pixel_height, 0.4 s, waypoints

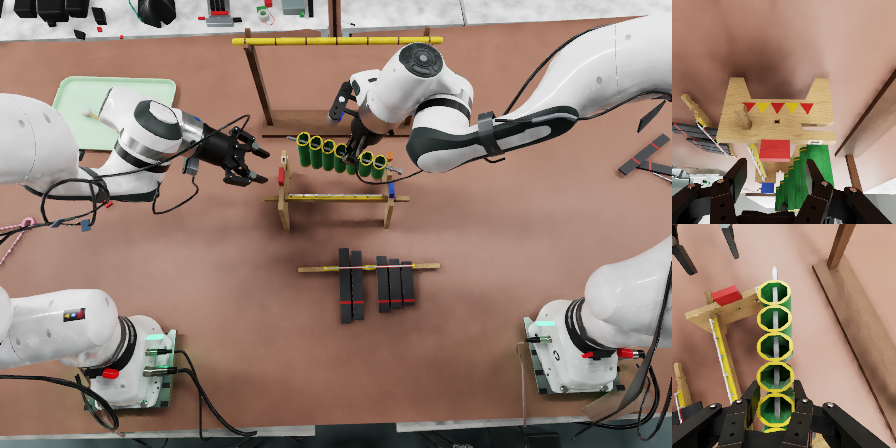R 14 837 501, -33 94 9, 34 3 94, 39. L -190 857 473, 70 71 0, 1 0 100, 64. Camera 1039, -2 93 36, 100 2 0

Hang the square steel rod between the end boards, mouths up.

R348153203500500500461 L273172165500500499499
